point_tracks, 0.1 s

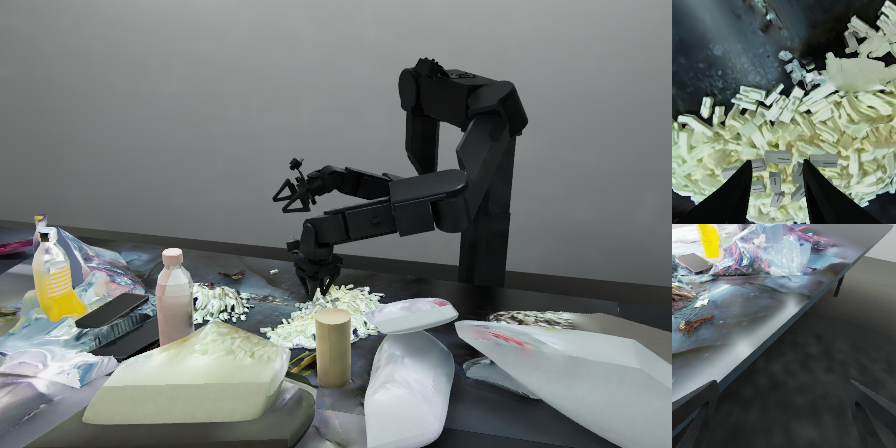R -161 -60 2159, -87 47 -15, -34 -34 88, 99. L -46 164 1724, -6 91 41, 74 -23 63, 38. Camera 811, 0 -94 -34
0: (316.7, 184.8, 2.178)
1: (287.0, 210.2, 2.107)
2: (275.8, 197.5, 2.212)
10: (319.4, 248.0, 1.674)
11: (325.8, 290.1, 1.742)
12: (307.2, 297.4, 1.705)

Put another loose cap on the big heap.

0: (317.0, 185.3, 2.176)
1: (287.3, 210.8, 2.105)
2: (276.1, 198.1, 2.210)
10: (316.6, 239.4, 1.685)
11: (323.3, 281.2, 1.754)
12: (304.2, 288.5, 1.716)
